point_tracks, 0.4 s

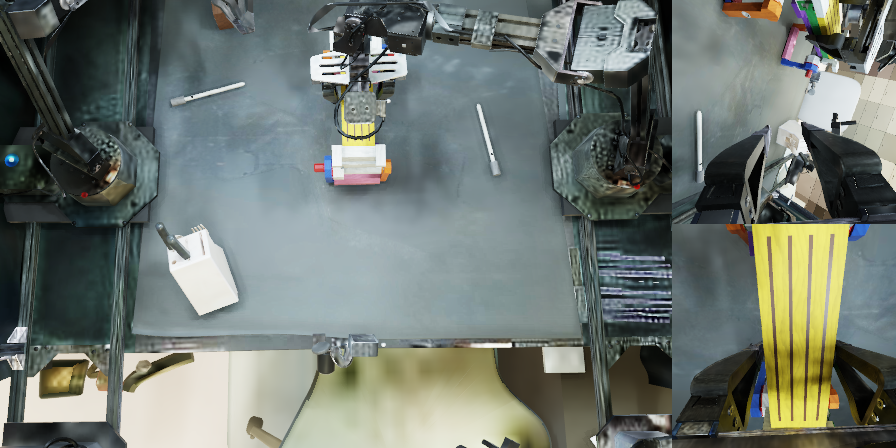R 37 -218 978, 3 36 93, -100 3 2, 62. L -152 -332 945, 41 82 41, 37 26 -89, 30. Camera 1039, -1 -18 -98
0: (358.2, 55.4, 0.866)
1: (380.9, 98.6, 0.978)
2: (333.9, 100.0, 0.979)
10: (210.2, -44.9, 0.896)
11: (249.2, 26.4, 0.922)
12: (242.6, 28.0, 0.967)

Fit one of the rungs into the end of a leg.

0: (358.5, 54.0, 0.863)
1: (380.7, 97.4, 0.975)
2: (333.2, 98.7, 0.976)
10: (202.6, -24.5, 0.890)
11: (232.6, 50.1, 0.953)
12: (225.2, 40.6, 0.989)
